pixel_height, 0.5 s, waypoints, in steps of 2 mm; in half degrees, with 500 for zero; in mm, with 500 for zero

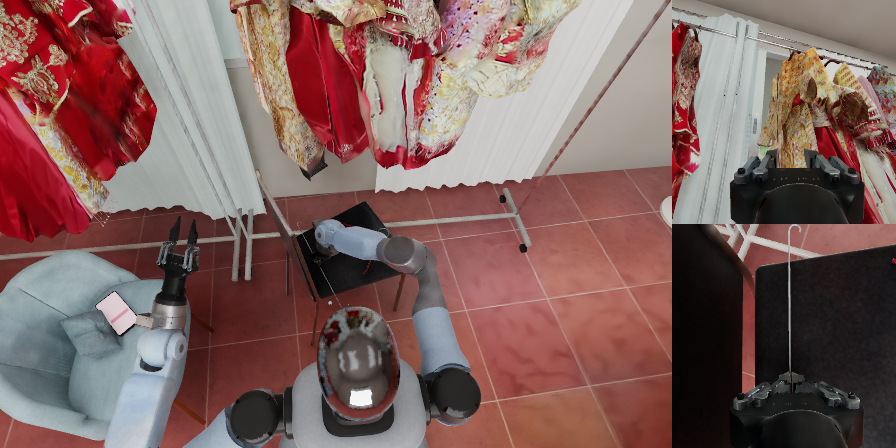R -101 1395 778, -19 97 15, 89 11 44, 3. L -368 752 534, 20 -54 82, 97 0 -23, 35. Camera 1872, -2 82 57, 100 2 0

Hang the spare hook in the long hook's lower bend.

R319260251500500500497 L186222560500500500499
